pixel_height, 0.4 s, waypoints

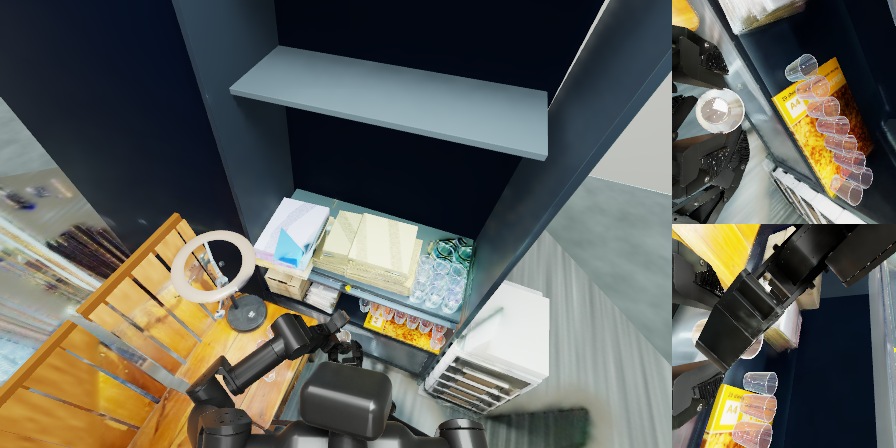R 53 1297 470, -6 34 94, 100 0 7, 53. L 51 1261 474, 48 81 34, 57 1 -82, 49. Camera 1397, 1 78 63, 100 -2 0

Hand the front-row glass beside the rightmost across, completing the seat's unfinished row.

R345350097500500500501 L343337144500500500492
